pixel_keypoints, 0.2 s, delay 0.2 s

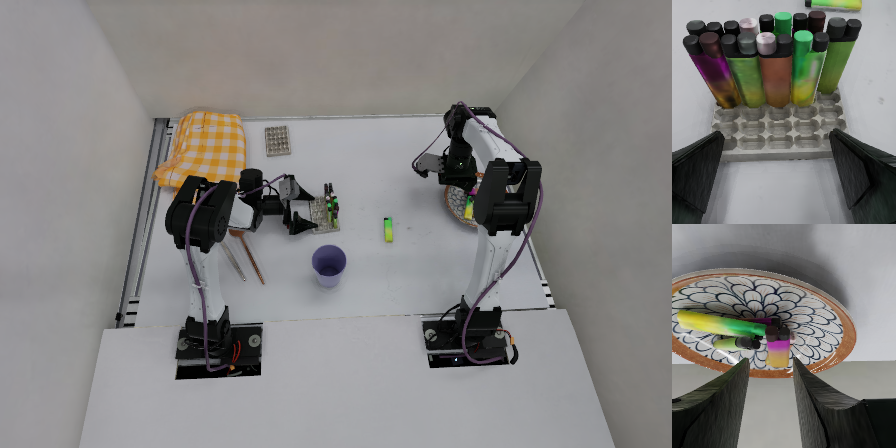R 378 -116 1019, 14 53 84, 7 -85 52, 34. L -69 -39 1025, 97 -4 22, 14 88 -46, 90. Camera 917, 2 -47 -88

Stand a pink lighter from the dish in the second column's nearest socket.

R633406521628458518625433521 L436485504479506509475463506
